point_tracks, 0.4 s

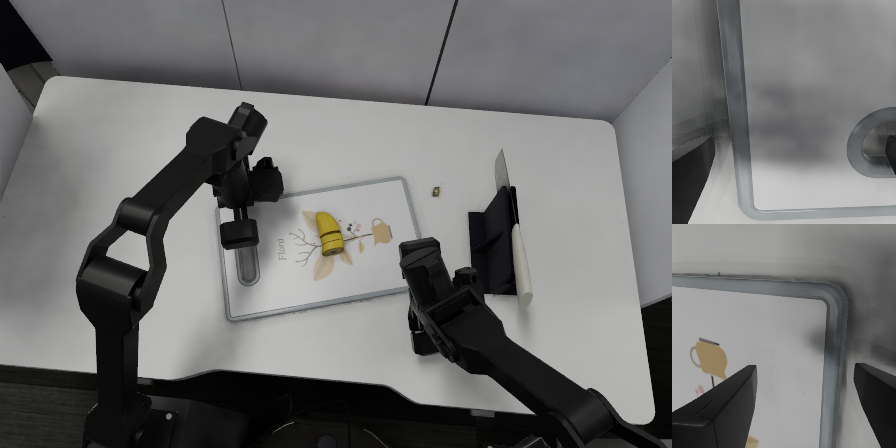R 134 103 881, -10 -18 98, 15 97 20, 48. L -178 -17 953, -2 42 91, 18 89 -41, 86. Camera 896, 1 -38 -92
0: (433.9, 307.8, 0.763)
1: (411.4, 265.1, 0.874)
2: (416.2, 302.4, 0.888)
10: (230.1, 183.1, 0.844)
11: (243.7, 240.7, 0.931)
12: (237.9, 190.4, 0.974)

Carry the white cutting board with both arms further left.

0: (433.0, 309.2, 0.770)
1: (410.9, 266.5, 0.880)
2: (415.7, 303.5, 0.894)
10: (230.6, 185.0, 0.850)
11: (244.1, 241.9, 0.937)
12: (238.3, 191.9, 0.980)
